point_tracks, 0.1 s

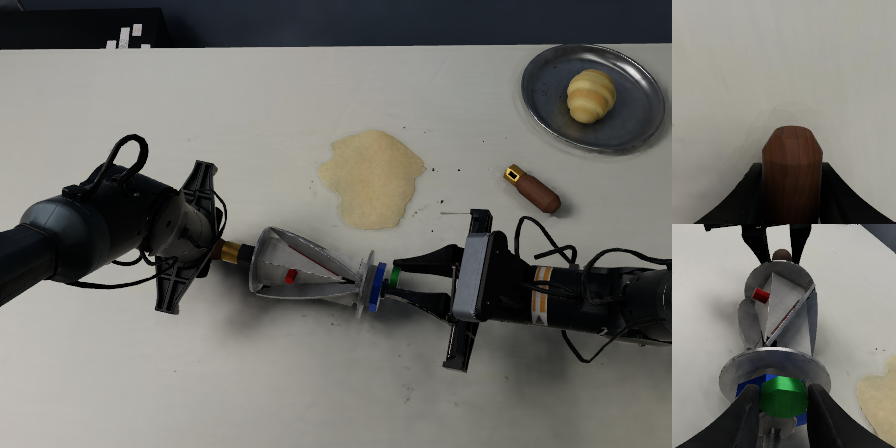R 72 59 610, -86 -6 50, 24 -93 29, 24. L -156 26 680, 4 18 98, 23 -96 17, 28. Camera 640, 0 -49 -87
0: (520.0, 293.9, 0.550)
1: (399.9, 300.1, 0.603)
2: (408.3, 260.2, 0.616)
10: (170.9, 228.2, 0.562)
11: (209.3, 226.4, 0.684)
12: (198.7, 265.3, 0.676)

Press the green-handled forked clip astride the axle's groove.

0: (517.7, 295.1, 0.553)
1: (400.3, 290.0, 0.609)
2: (404.0, 272.0, 0.614)
10: (170.3, 228.9, 0.563)
11: (205.4, 238.7, 0.682)
12: (200.8, 255.4, 0.679)
